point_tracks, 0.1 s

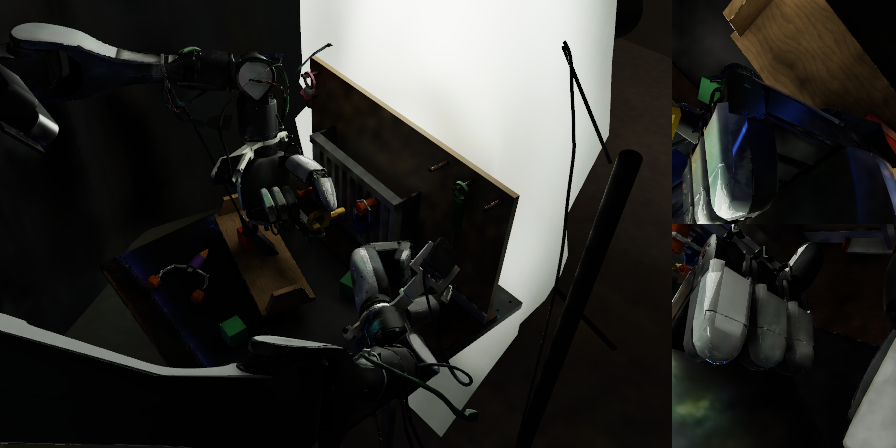R 136 81 946, 61 20 77, 58 55 -60, 43, tips 36 105 66, 38 36 73, 24 73 2, 39 70 -12, 51 69 -27. L -20 -10 959, 84 49 -22, -31 77 55, 30, tips 11 -102 87, 10 -46 88, 14 -77 23, 30 -77 13, 48 -76 3. Camera 775, 0 -75 -67
0: (383.2, 266.7, 0.854)
1: (414.2, 266.0, 0.965)
2: (442.7, 291.7, 0.927)
3: (0.036, 0.105, 0.066)
4: (0.038, 0.036, 0.073)
5: (0.024, 0.073, 0.002)
6: (0.039, 0.070, -0.012)
7: (0.051, 0.069, -0.027)
10: (257.6, 179.2, 0.986)
11: (318.0, 230.5, 0.973)
12: (328.0, 204.3, 0.945)
13: (0.011, -0.102, 0.087)
14: (0.010, -0.046, 0.088)
15: (0.014, -0.077, 0.023)
16: (0.030, -0.077, 0.013)
17: (0.048, -0.076, 0.003)

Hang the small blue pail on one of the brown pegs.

0: (383.3, 266.8, 0.854)
1: (413.0, 265.0, 0.967)
2: (444.1, 292.9, 0.926)
3: (0.037, 0.104, 0.066)
10: (252.5, 174.1, 0.986)
11: (319.5, 211.9, 0.966)
12: (323.5, 200.3, 0.958)
13: (0.011, -0.103, 0.087)
